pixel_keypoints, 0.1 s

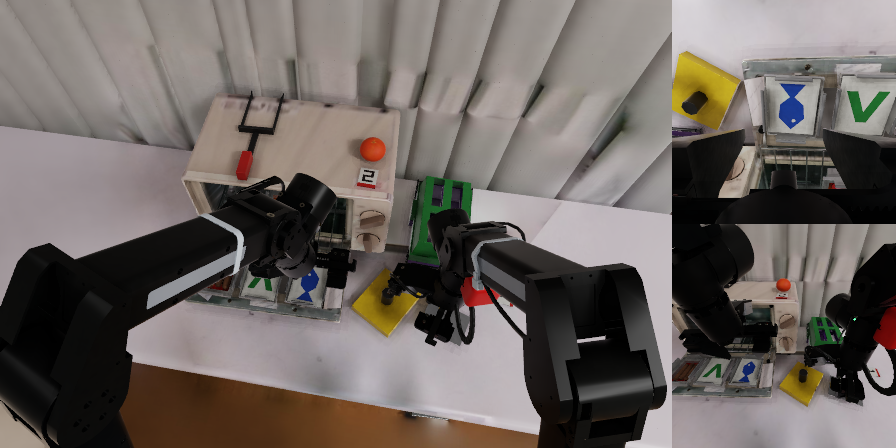R 182 163 799, -3 55 83, -47 73 -50, 59. L -46 82 741, 13 33 94, -98 -11 18, 74. Camera 793, 0 -53 -84

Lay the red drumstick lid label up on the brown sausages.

R625575474609594478590641481 L450542490453572495509577471
